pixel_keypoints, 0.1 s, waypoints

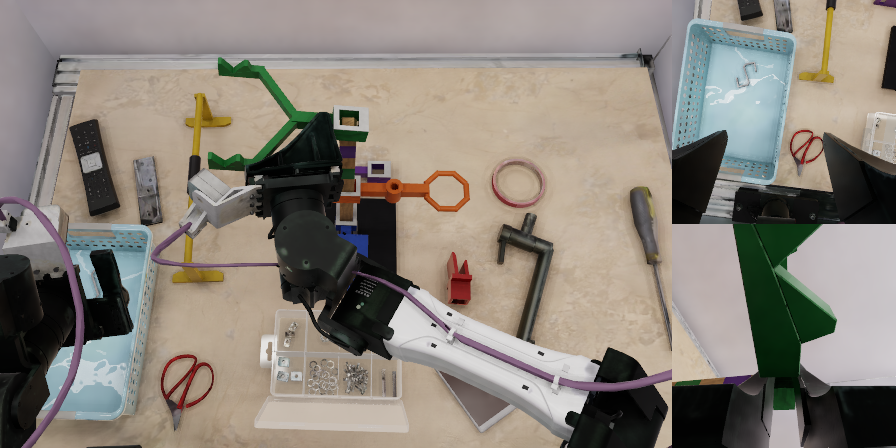R -22 -109 707, -16 -91 37, 12 -39 -91, 16. L -309 89 757, -8 -40 91, 99 -11 4, 88. Camera 983, -2 -40 -92

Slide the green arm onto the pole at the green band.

R498509541480375524483362546 L213696498294601498202616499
